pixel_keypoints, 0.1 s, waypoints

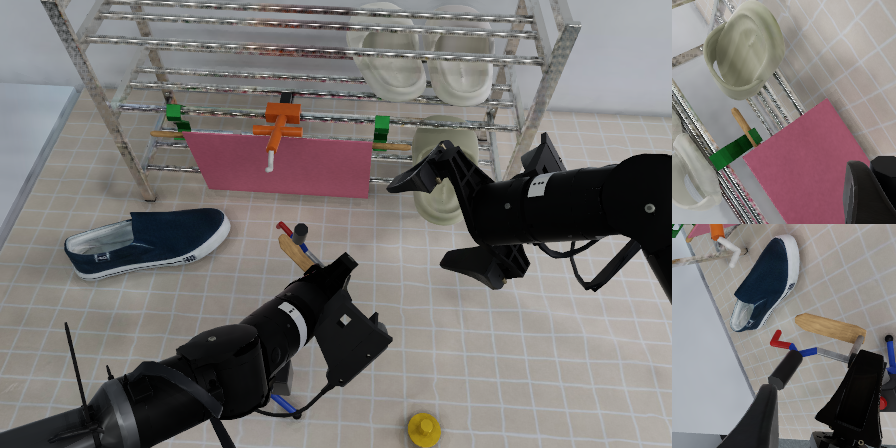R 96 -2 535, -60 9 79, 57 74 35, 99. L -1 70 626, 39 -25 89, -59 67 45, 15. Camera 764, 0 -58 -81

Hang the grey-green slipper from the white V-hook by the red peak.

R674443682584425716666497662 L470654530508618523510596541
